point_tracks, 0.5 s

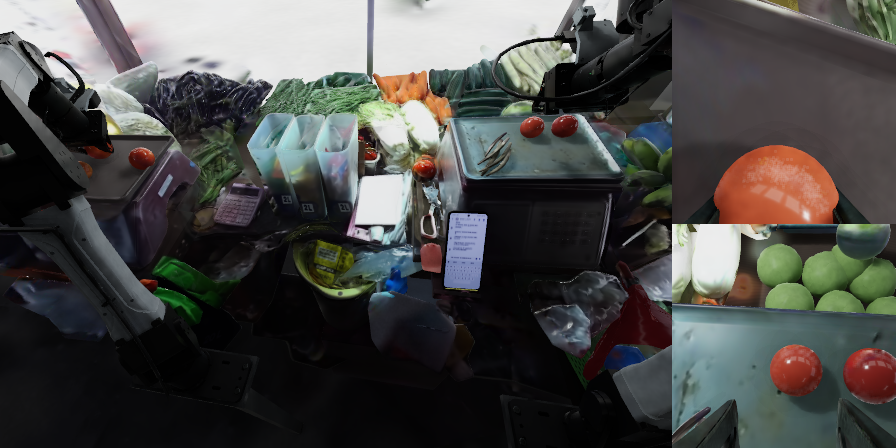R 384 -212 514, 9 -6 99, 100 -3 -9, 49. L -538 -171 657, -18 29 94, 96 -14 23, 40. Camera 651, -7 -63 -77
0: (610.6, 73.6, 0.395)
1: (532.2, 105.7, 0.517)
2: (573.3, 103.1, 0.511)
10: (60.9, 114.3, 0.544)
11: (113.5, 147.3, 0.664)
12: (83.2, 149.4, 0.650)

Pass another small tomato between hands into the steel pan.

0: (588.0, 101.4, 0.359)
1: (488.5, 126.6, 0.465)
2: (524.7, 105.0, 0.477)
10: (41.9, 89.6, 0.461)
11: (112.6, 124.3, 0.582)
12: (82.3, 128.2, 0.576)
